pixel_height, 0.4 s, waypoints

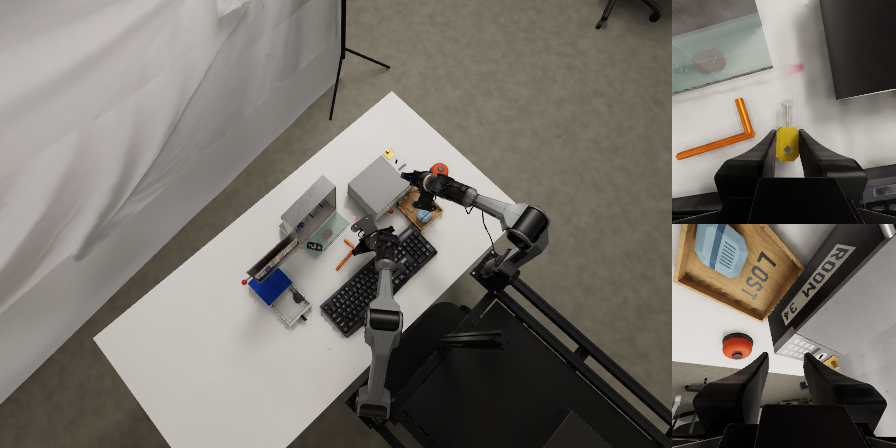R 269 1299 538, -13 87 47, -96 -23 17, 40. L 99 1404 351, -18 95 26, 85 1 53, 25. Camera 1434, -1 96 28, 100 1 0

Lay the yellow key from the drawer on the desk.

R418179135500500500501 L368238028501501500489
